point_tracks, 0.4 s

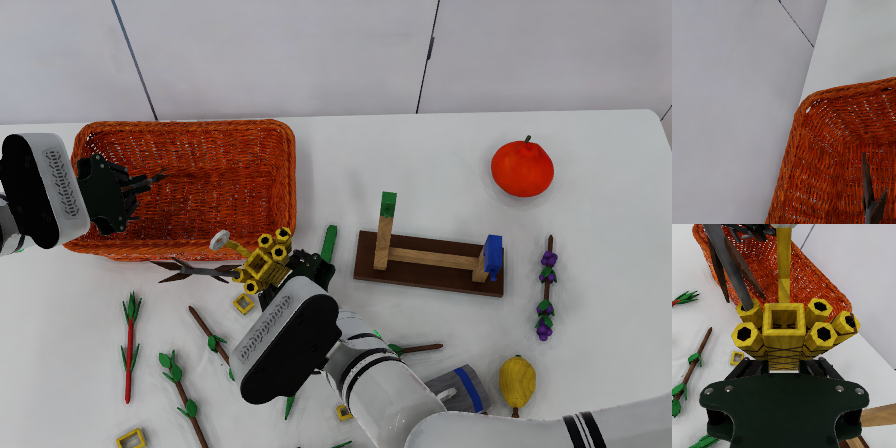R -63 50 673, -45 -37 81, 63 -78 -1, 24. L -233 -46 742, 43 -25 87, 27 95 14, 5. Camera 764, 0 -50 -87
0: (325.8, 327.3, 0.575)
1: (264.0, 286.4, 0.673)
2: (289.8, 254.6, 0.673)
10: (54.8, 208.6, 0.638)
11: (141.3, 195.1, 0.743)
12: (134.4, 174.5, 0.740)

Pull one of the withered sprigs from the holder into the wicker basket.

0: (325.7, 327.4, 0.575)
1: (270.9, 277.8, 0.673)
2: (282.7, 263.2, 0.673)
10: (106.7, 193.1, 0.680)
11: (161.0, 182.6, 0.796)
12: (158.5, 166.9, 0.792)
